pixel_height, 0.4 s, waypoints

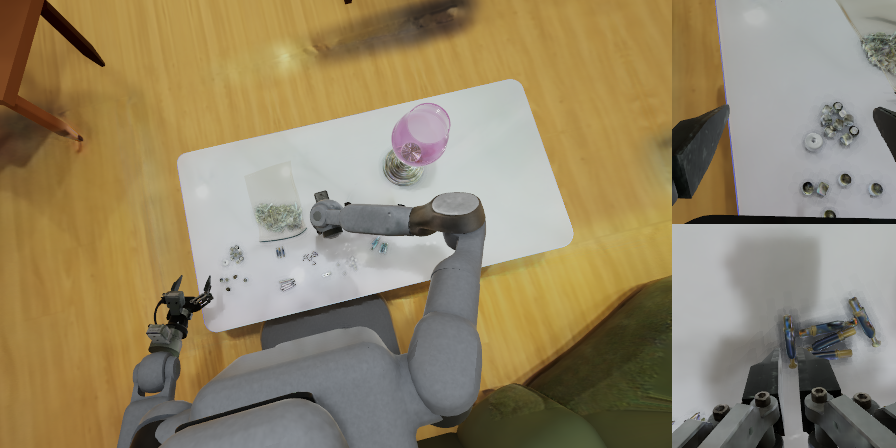R -26 1204 166, 0 100 0, 95 0 30, 13. L -443 1050 -3, 2 59 81, 100 -2 0, 88. Camera 1232, 0 99 15, 100 0 0

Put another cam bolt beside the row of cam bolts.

R330231011500500500499
